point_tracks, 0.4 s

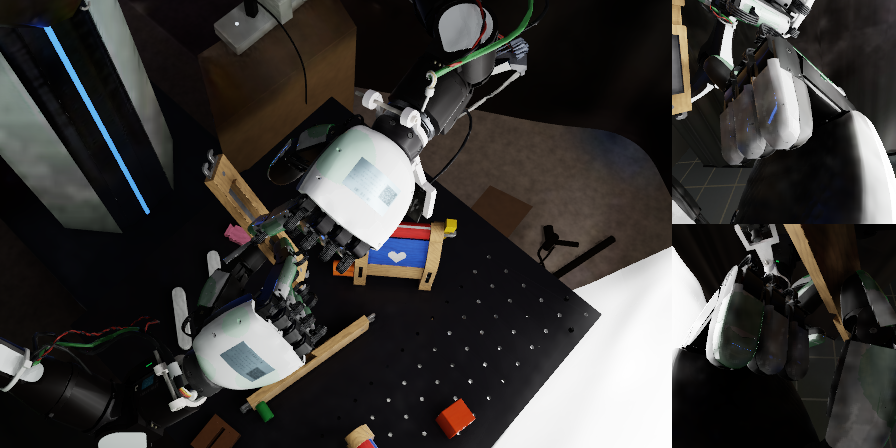R -67 23 752, 5 -99 14, -85 3 52, 10, tips 38 89 68, 39 54 71, 23 75 5, 40 72 -8, 55 70 -19. L -64 -21 703, -88 2 48, -28 80 -54, 46, tips 16 -109 83, 17 -37 84, 14 -73 18, 31 -73 7, 48 -74 -3. Camera 913, 0 -41 -91
0: (265.5, 360.9, 0.735)
1: (284.0, 245.6, 0.744)
2: (261.3, 246.0, 0.760)
3: (0.038, 0.089, 0.068)
4: (0.039, 0.054, 0.071)
5: (0.023, 0.075, 0.005)
6: (0.040, 0.072, -0.008)
7: (0.055, 0.070, -0.019)
10: (381.3, 197.8, 0.645)
11: (260.2, 228.9, 0.685)
12: (282.0, 177.1, 0.720)
13: (0.016, -0.109, 0.083)
14: (0.017, -0.037, 0.084)
15: (0.014, -0.073, 0.018)
16: (0.031, -0.073, 0.007)
17: (0.048, -0.074, -0.003)

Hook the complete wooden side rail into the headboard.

0: (237.9, 366.4, 0.734)
1: (272.9, 255.3, 0.750)
2: (258.6, 253.2, 0.761)
5: (0.023, 0.075, 0.004)
10: (427.7, 163.0, 0.657)
11: (323.0, 213.3, 0.715)
12: (332.1, 175.3, 0.741)
13: (0.017, -0.104, 0.082)
14: (0.017, -0.041, 0.083)
